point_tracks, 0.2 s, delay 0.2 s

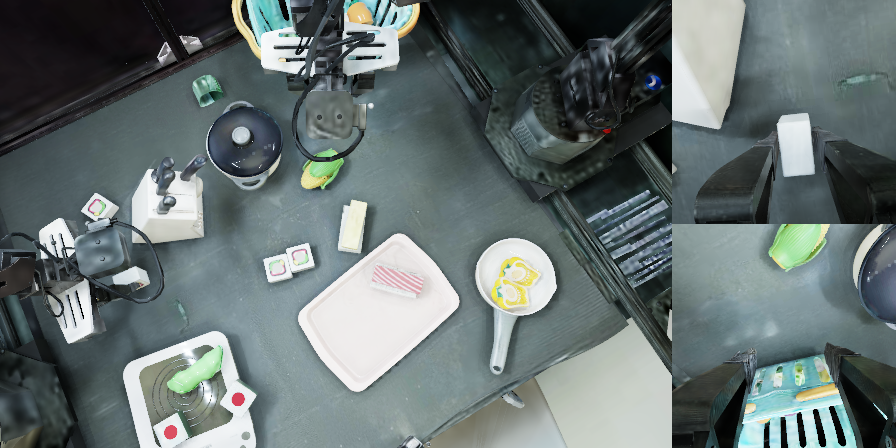R -5 -175 584, 0 23 97, -100 2 0, 44. L -300 77 638, 38 7 92, 38 90 -23, 22. Camera 700, 0 -23 -97
0: (330.7, 32.6, 0.468)
1: (356.1, 91.4, 0.584)
2: (307.7, 92.1, 0.584)
10: (47.1, 281.1, 0.527)
11: (132.5, 290.6, 0.633)
12: (124.8, 264.1, 0.643)

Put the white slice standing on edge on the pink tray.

0: (330.5, 32.6, 0.468)
1: (356.2, 91.4, 0.584)
2: (307.6, 92.1, 0.584)
10: (92.5, 290.7, 0.524)
11: (168.3, 291.7, 0.632)
12: (164.5, 278.6, 0.637)
